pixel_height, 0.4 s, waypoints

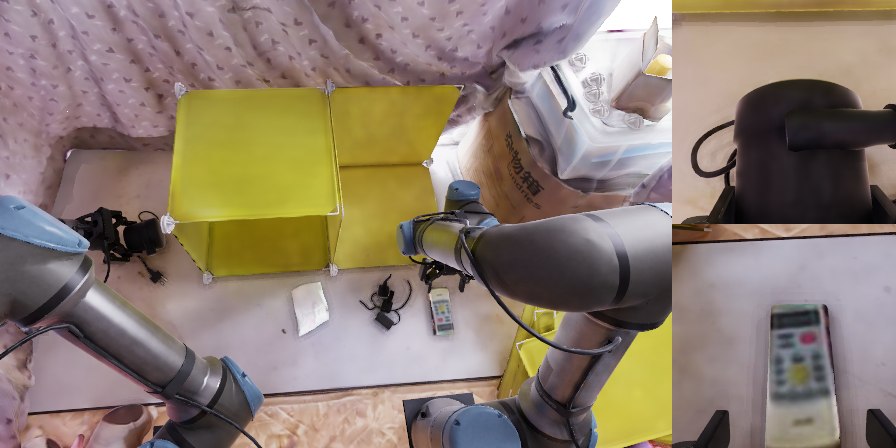R 352 1061 295, 3 83 -56, -100 1 -4, 87. L -503 1071 437, 48 82 30, 29 17 -94, 82. Camera 1113, 5 91 42, 100 -5 0

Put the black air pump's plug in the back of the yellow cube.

R444291052500501501501 L137239054496497503460
